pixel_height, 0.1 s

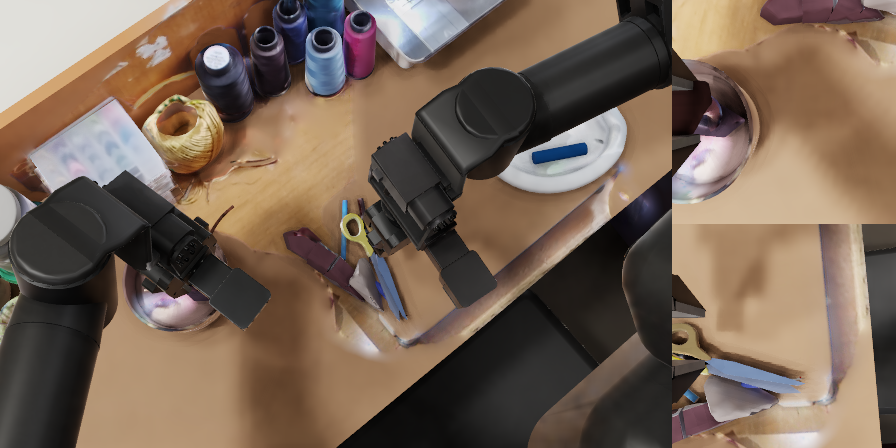R 79 891 228, 0 100 0, -83 0 -56, 33. L -176 858 177, 0 100 0, -59 0 -80, 32. Camera 965, 0 96 26, 100 0 0

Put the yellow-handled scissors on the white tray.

R389241073500506500501 L179274107501506501468
